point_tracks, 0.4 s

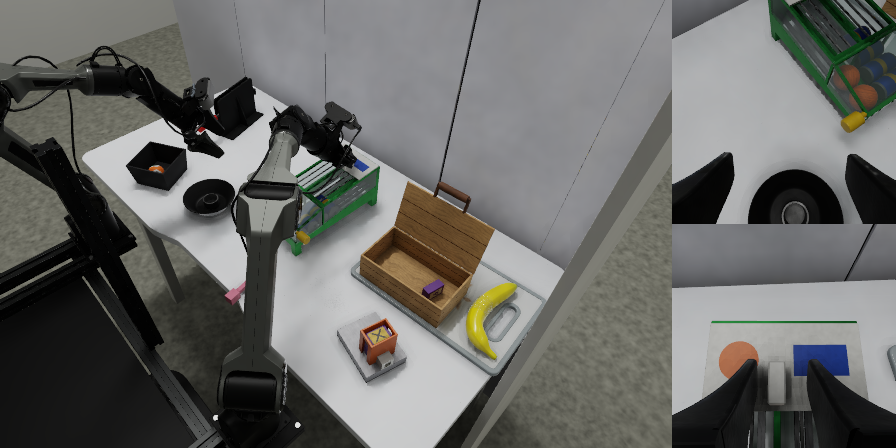R 24 -161 1106, 53 13 84, 67 54 -51, 33. L -271 -192 1069, 63 47 62, 14 72 -68, 80. Camera 836, 0 -69 -73
0: (317.6, 142.4, 1.006)
1: (338.6, 151.2, 1.120)
2: (353.8, 161.6, 1.092)
10: (174.0, 108.3, 0.995)
11: (217.4, 153.9, 1.035)
12: (218.9, 128.3, 1.103)

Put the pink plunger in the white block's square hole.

0: (307.3, 136.7, 0.976)
1: (326.5, 144.3, 1.096)
2: (348.6, 159.6, 1.057)
10: (174.0, 108.3, 0.995)
11: (217.4, 154.0, 1.034)
12: (218.9, 128.3, 1.103)
